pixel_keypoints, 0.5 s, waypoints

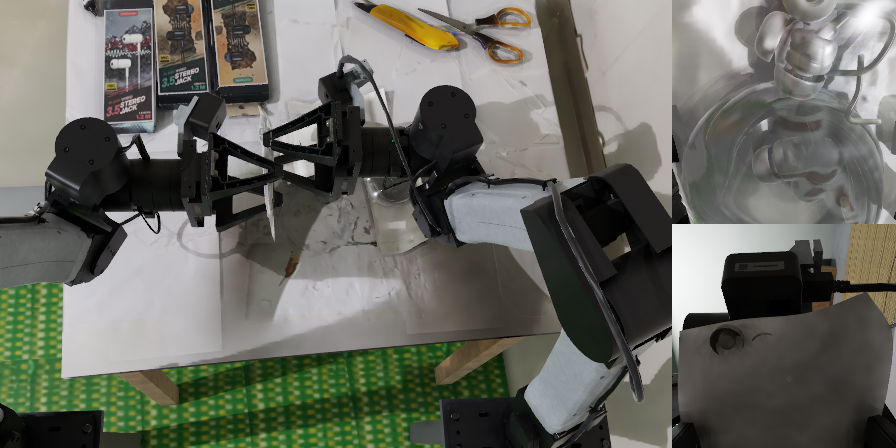R -65 -79 726, -100 1 -8, -7 33 94, 68. L -72 -42 716, 100 0 10, 9 -32 -94, 79. Camera 849, 8 -31 -95

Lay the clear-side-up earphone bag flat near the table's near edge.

R549394500441369504442417497 L323443500434420509434464492
